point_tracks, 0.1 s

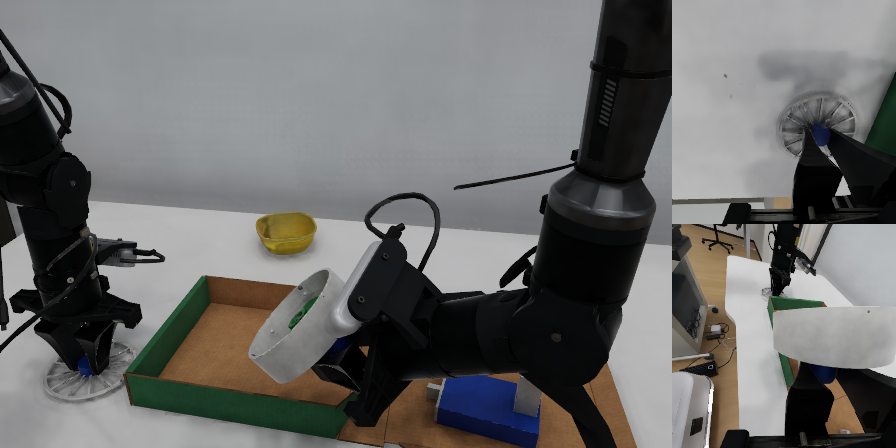R -1 119 507, -70 24 68, 43 -62 66, 34. L -282 154 622, 0 89 45, 98 9 -18, 25. Camera 435, 0 -89 -45
0: (441.1, 339.5, 0.426)
1: (321.7, 374.6, 0.490)
2: (346.5, 330.1, 0.525)
10: (66.3, 268.5, 0.569)
11: (107.3, 361.2, 0.618)
12: (71.8, 355.9, 0.626)

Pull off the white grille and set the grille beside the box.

0: (441.1, 339.5, 0.426)
1: (329.9, 360.0, 0.501)
2: (339.1, 343.4, 0.514)
10: (66.6, 269.2, 0.569)
11: (114.4, 362.9, 0.617)
12: (65.3, 355.5, 0.628)
